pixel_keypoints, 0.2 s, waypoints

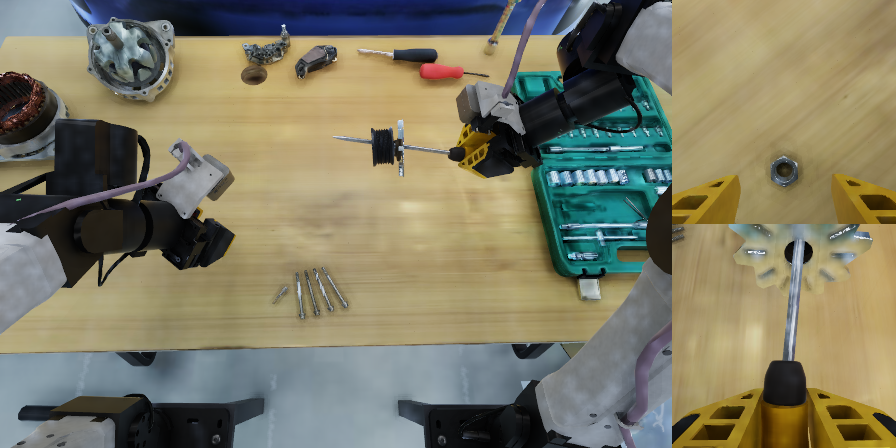R 189 -99 539, -66 31 68, -2 -92 39, 22. L -181 0 529, 30 -2 95, 80 55 -24, 51. Camera 550, 1 -40 -92

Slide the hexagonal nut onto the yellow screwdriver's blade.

R716336500630407508628389492 L306503501389517504355480500
